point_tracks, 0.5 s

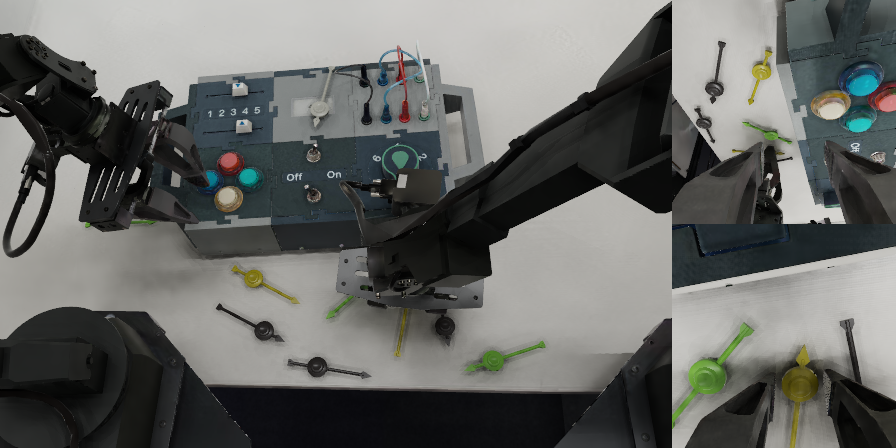R 85 85 724, 10 28 96, 99 9 -13, 28. L -150 -26 652, 48 44 76, 17 -89 41, 39. Camera 706, -8 -44 -90
0: (409.4, 276.4, 0.609)
1: (387.6, 294.2, 0.727)
2: (429.0, 298.4, 0.721)
10: (107.2, 136.7, 0.561)
11: (201.0, 175.0, 0.664)
12: (186.0, 224.3, 0.640)

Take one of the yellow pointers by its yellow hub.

0: (411.3, 277.9, 0.609)
1: (394.7, 296.1, 0.726)
2: (425.6, 299.1, 0.722)
10: (107.2, 136.6, 0.561)
11: (201.0, 174.7, 0.664)
12: (185.9, 224.4, 0.640)
